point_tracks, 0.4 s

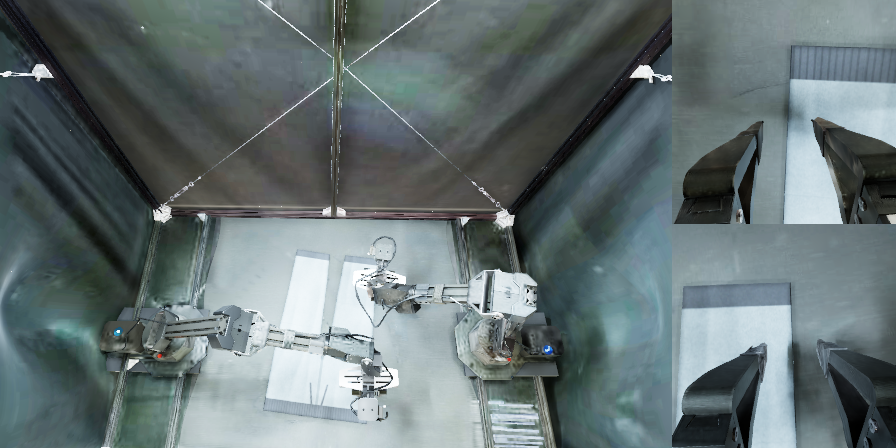R 129 156 1259, 7 -13 99, 99 12 -5, 37. L 91 463 1101, 7 75 66, -100 3 7, 37. Camera 1247, 2 -45 -89
0: (378.8, 284.9, 1.140)
1: (368.3, 272.9, 1.260)
2: (386.4, 275.1, 1.257)
10: (369.0, 371.8, 1.021)
11: (359.1, 393.9, 1.103)
12: (380.1, 394.0, 1.099)

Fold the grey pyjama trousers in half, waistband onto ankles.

0: (377.8, 282.2, 1.155)
1: (367.6, 270.5, 1.275)
2: (385.6, 272.9, 1.272)
10: (368.9, 377.2, 1.026)
11: (358.2, 398.4, 1.108)
12: (379.1, 399.4, 1.104)
